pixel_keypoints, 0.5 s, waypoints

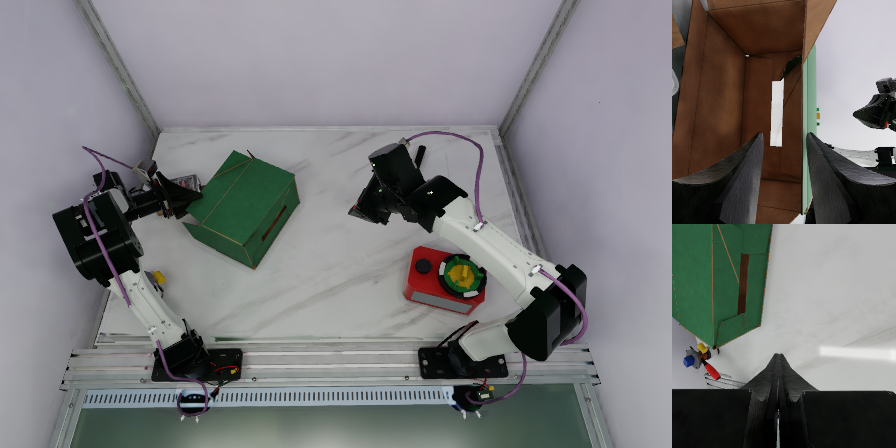R 40 -33 858, -40 -11 91, 77 49 40, 0. L -358 -67 1000, 82 -40 42, 23 -43 -87, 36. Camera 960, 0 -51 -86

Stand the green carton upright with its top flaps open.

L322482495369448499370460486
